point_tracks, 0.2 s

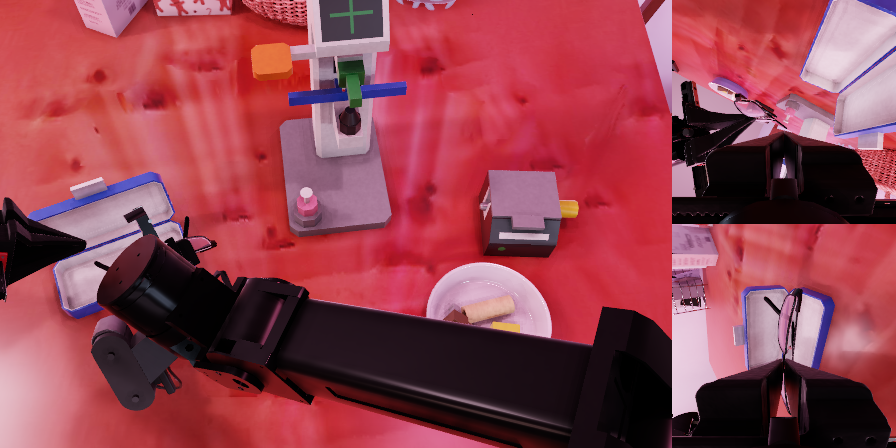R -177 44 648, -48 -23 85, 32 85 41, 2. L -265 22 646, 82 6 56, -45 -53 72, 0. Camera 711, 0 -48 -88
0: (196.0, 307.1, 0.547)
1: (155.7, 258.2, 0.644)
2: (165.3, 276.4, 0.653)
10: (-66.9, 240.2, 0.579)
11: (71.8, 240.8, 0.654)
12: (74.9, 251.7, 0.639)

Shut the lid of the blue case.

0: (164.2, 312.0, 0.559)
1: (141.4, 263.6, 0.662)
2: (149.7, 280.0, 0.669)
10: (-80.4, 253.7, 0.586)
11: (58.7, 247.1, 0.659)
12: (61.6, 259.4, 0.646)
